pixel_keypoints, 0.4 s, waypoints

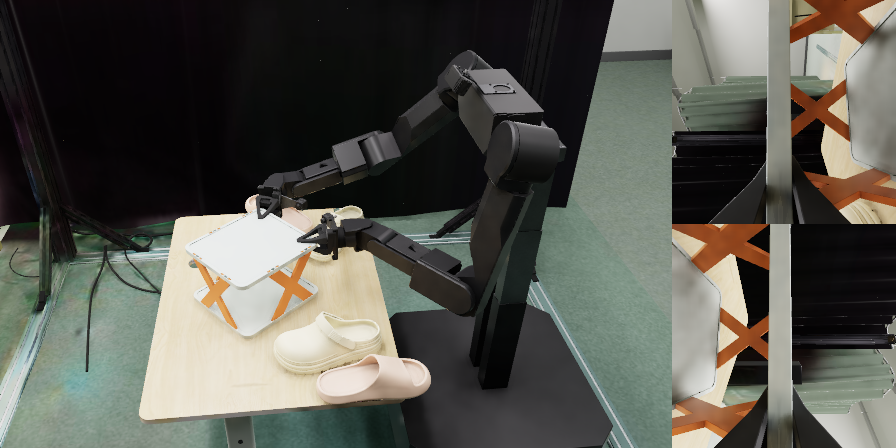R -203 -15 1710, -19 56 -81, -1 -82 -57, 11. L -89 47 1618, -97 13 -18, 0 83 56, 11. Camera 1122, 0 -83 -56

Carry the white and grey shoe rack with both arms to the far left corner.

R438443489427481487426472490 L510503489466516487466507491
